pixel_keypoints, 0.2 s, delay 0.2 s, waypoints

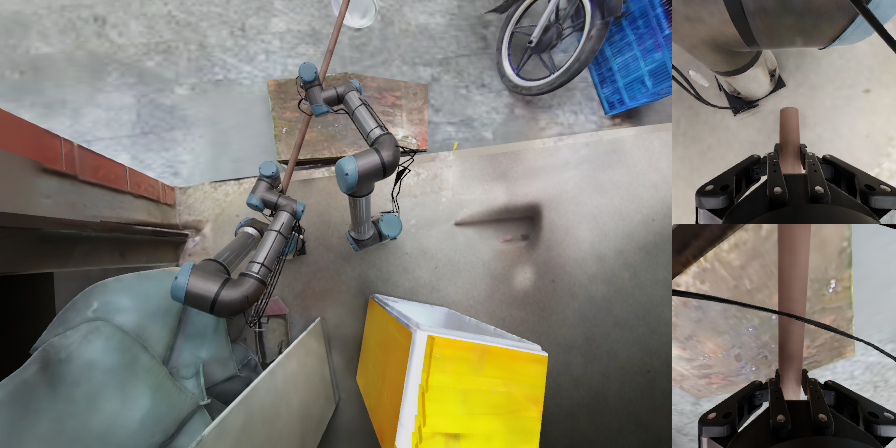R -102 -657 1261, 2 -25 97, -95 -32 -7, 35. L -287 -109 1259, -9 33 94, -95 -32 2, 35. Camera 1539, 9 -11 -99

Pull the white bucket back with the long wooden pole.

R502315492507325491503322493 L438451500438464500441467500
